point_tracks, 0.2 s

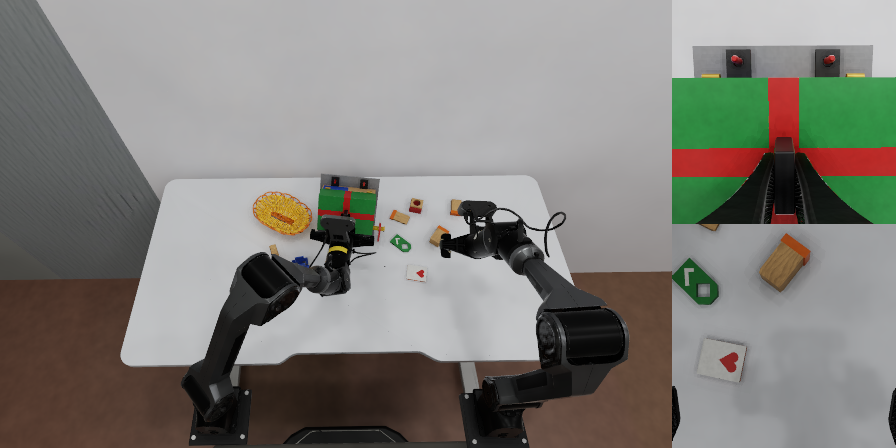R 310 60 988, -6 17 98, 100 4 6, 100. L 24 -13 1082, 12 -67 73, 99 11 -7, 10. Camera 1027, 0 -54 -84
0: (485.1, 242.5, 0.870)
1: (439.8, 248.1, 0.984)
2: (488.4, 249.8, 0.991)
10: (340.0, 251.5, 0.994)
11: (350.8, 219.5, 1.081)
12: (339.6, 218.3, 1.083)

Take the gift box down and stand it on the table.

10: (339.5, 253.8, 0.982)
11: (348.6, 221.1, 1.070)
12: (341.0, 220.3, 1.071)
